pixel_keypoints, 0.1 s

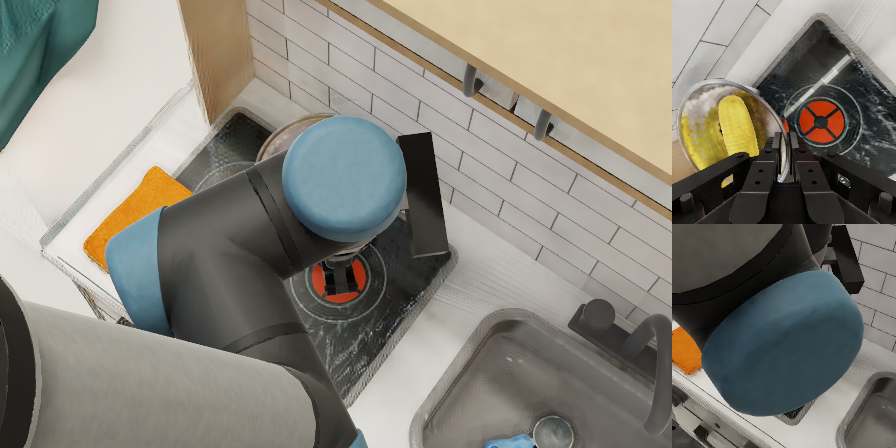R -7 3 908, -5 11 99, 14 98 -11, 7. Camera 957, 0 -40 -92

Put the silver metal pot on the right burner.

R499478497491486497494520497
